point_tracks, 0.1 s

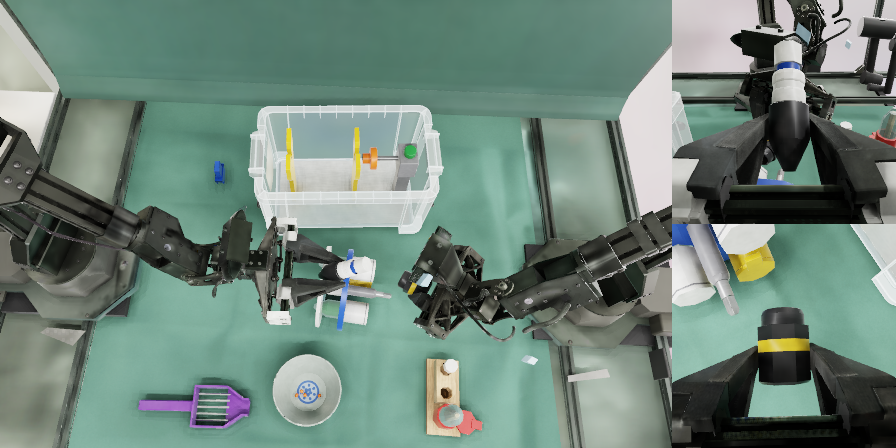R 143 110 879, -49 3 87, 51 -80 32, 36. L 0 70 735, 100 3 -2, -4 91 -40, 25. Camera 924, 1 -40 -92
0: (468.4, 293.0, 0.774)
1: (411.2, 300.9, 0.870)
2: (425.8, 273.8, 0.887)
10: (253.4, 269.4, 0.738)
11: (335.0, 287.5, 0.726)
12: (336.3, 257.6, 0.744)

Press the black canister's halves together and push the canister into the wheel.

0: (466.9, 280.9, 0.726)
1: (415.5, 286.4, 0.830)
2: (420.6, 276.1, 0.837)
10: (253.4, 269.4, 0.737)
11: (335.4, 278.9, 0.731)
12: (336.0, 265.8, 0.739)
